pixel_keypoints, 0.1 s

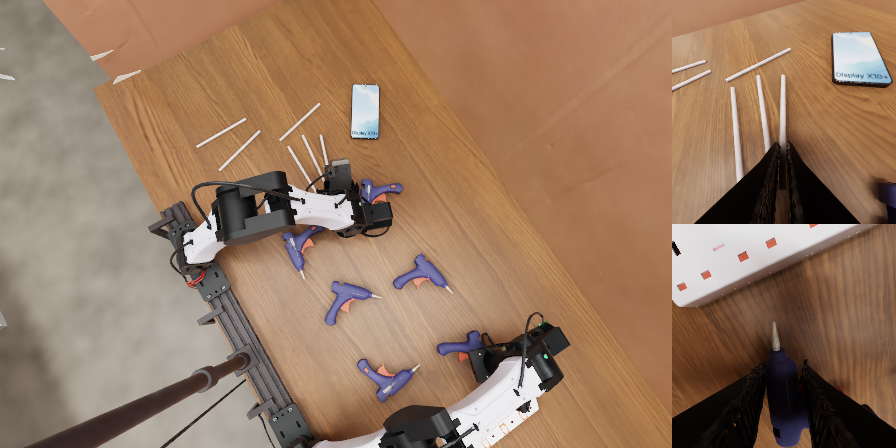R 337 320 921, -2 35 94, -98 20 -9, 31. L -14 -117 1023, -21 -66 72, 98 -16 14, 6. Camera 999, 1 -21 -98

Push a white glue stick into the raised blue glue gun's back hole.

R672710476655706479647709483 L509472471505424470497426472
